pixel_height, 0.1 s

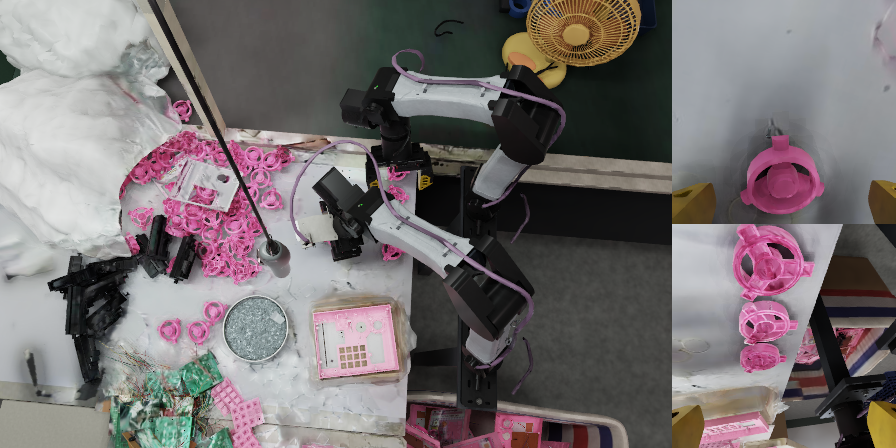R 135 980 359, 15 86 -49, 99 -14 7, 78. L -5 1033 272, -31 95 5, -24 -13 96, 72. Camera 1088, 0 96 27, 100 0 0

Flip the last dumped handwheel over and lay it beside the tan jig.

R400187113497501499501 L333232053499500502501
